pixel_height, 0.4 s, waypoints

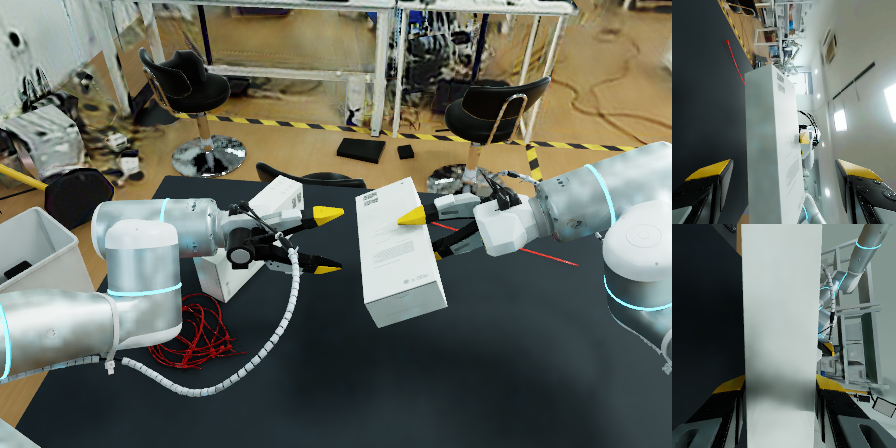R 124 603 623, -92 39 -5, -39 -92 7, 74. L 3 598 616, 100 4 7, 4 -100 2, 110. Camera 792, 0 67 74, 100 0 0

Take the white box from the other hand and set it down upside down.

R406248188507508549465 L340241194500500500499
